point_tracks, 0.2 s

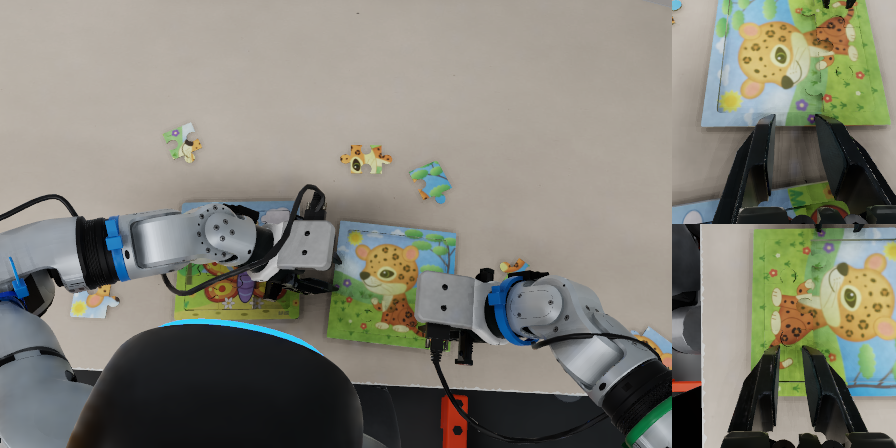R 105 109 651, -58 19 79, 12 -94 31, 16. L -5 59 673, 74 30 61, -12 94 -32, 29. Camera 672, 0 -31 -95
0: (514.1, 312.3, 0.556)
1: (426.2, 335.0, 0.645)
2: (428.6, 303.3, 0.656)
10: (247.8, 246.3, 0.600)
11: (329.4, 294.1, 0.665)
12: (334.3, 253.9, 0.681)

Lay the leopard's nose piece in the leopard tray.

0: (539.8, 297.7, 0.558)
1: (440.0, 326.4, 0.637)
2: (442.5, 282.8, 0.652)
10: (246.5, 247.8, 0.602)
11: (326.8, 296.4, 0.668)
12: (331.5, 255.7, 0.684)
